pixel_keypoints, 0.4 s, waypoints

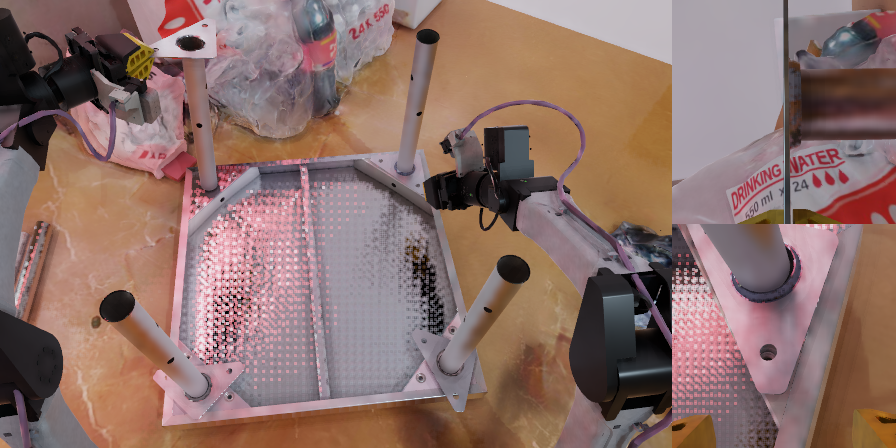R 198 -74 873, -37 -15 92, 91 -29 31, 45. L -267 -239 658, 65 -54 54, -14 61 78, 2. Camera 831, 0 -54 -84

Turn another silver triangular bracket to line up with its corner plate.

R649437371588438385596432372 L216260442308221440302202448
